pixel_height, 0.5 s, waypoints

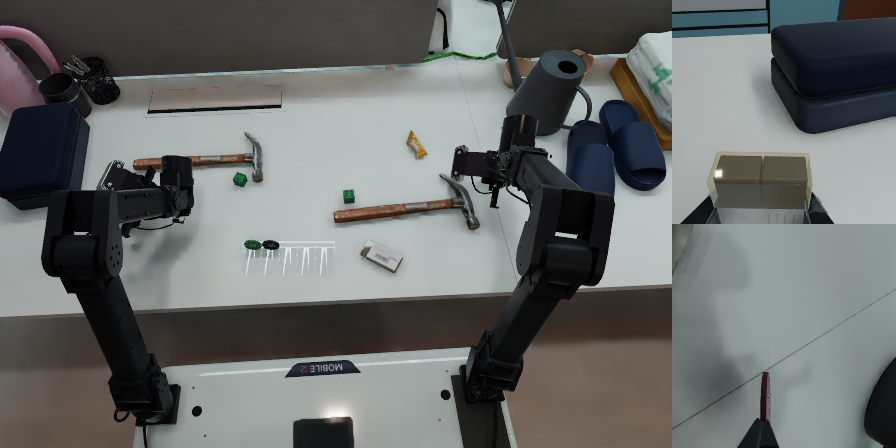R 348 783 581, 11 83 55, 16 -56 81, 2. L -512 760 491, -97 20 13, 13 1 99, 38. Camera 842, -2 87 49, 100 2 0

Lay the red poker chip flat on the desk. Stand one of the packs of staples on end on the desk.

R489173039501500500498 L112205066502498503482
